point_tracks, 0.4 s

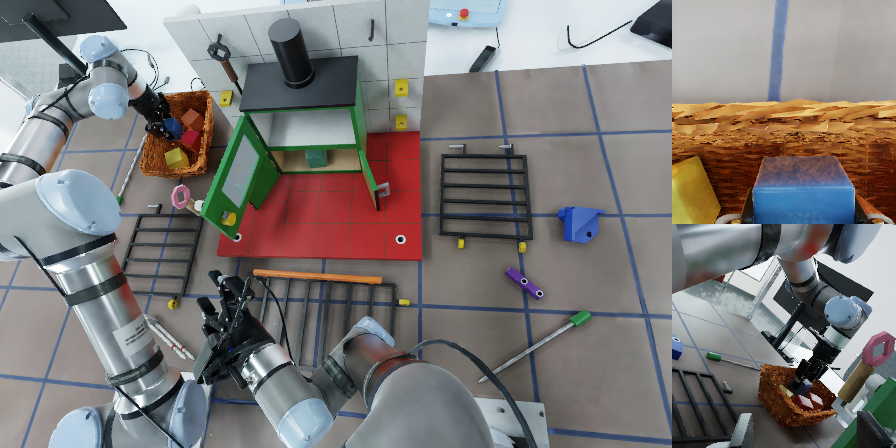R -238 119 670, -65 -59 48, 46 -81 -36, 64. L -515 -295 1122, 16 38 91, -3 -92 39, 50. Camera 895, -16 -38 -91
0: (242.4, 335.1, 0.612)
1: (201.4, 304.1, 0.685)
2: (216.3, 270.7, 0.655)
10: (146.9, 103.4, 1.013)
11: (173.1, 120.7, 1.136)
12: (169.6, 139.1, 1.109)

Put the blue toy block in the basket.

10: (151.9, 109.2, 1.036)
11: (176.1, 130.8, 1.151)
12: (174.8, 138.4, 1.139)
